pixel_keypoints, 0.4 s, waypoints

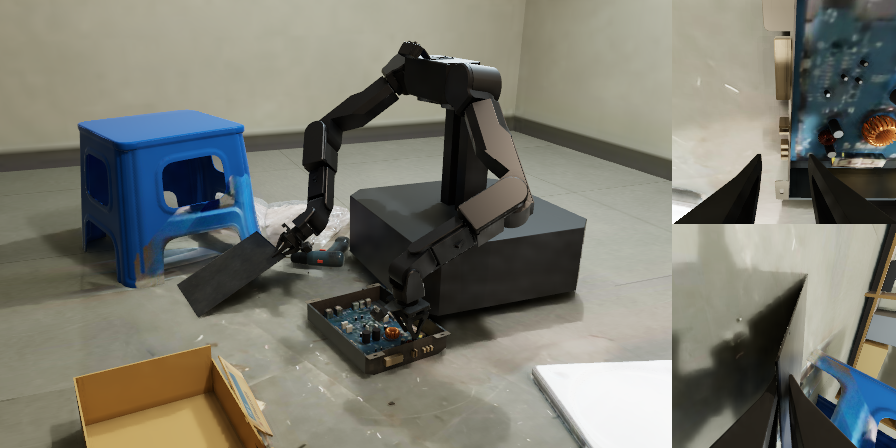R -191 99 1959, -74 67 -8, -54 -66 -53, 7. L 190 272 1582, 13 90 40, -48 -30 82, 36. Camera 897, 0 -94 -34

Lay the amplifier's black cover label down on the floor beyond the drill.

R474529513451573517444563515 L570599501567651502582667498
